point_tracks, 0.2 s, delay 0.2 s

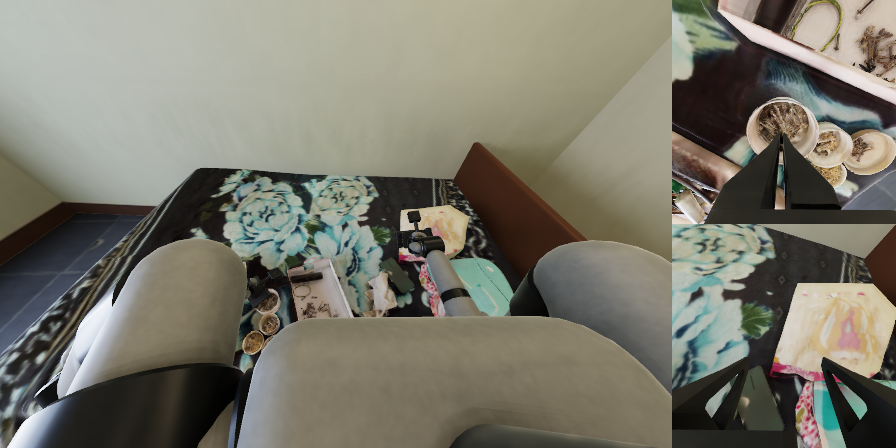R 323 51 816, 12 -8 99, 98 -13 -13, 89. L -284 295 757, 13 57 81, 65 57 -50, 4. Base. Camera 824, 2 -68 -73
0: (419.2, 240.3, 0.698)
1: (397.5, 237.3, 0.823)
2: (423.5, 234.2, 0.809)
10: (250.8, 288.5, 0.660)
11: (267.0, 299.6, 0.751)
12: (264.2, 295.1, 0.763)
base: (0.000, 0.000, 0.000)

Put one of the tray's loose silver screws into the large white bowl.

0: (419.2, 240.3, 0.698)
1: (397.5, 237.3, 0.823)
2: (423.5, 234.1, 0.809)
10: (252.8, 292.0, 0.673)
11: (268.3, 302.3, 0.765)
12: (265.9, 298.2, 0.776)
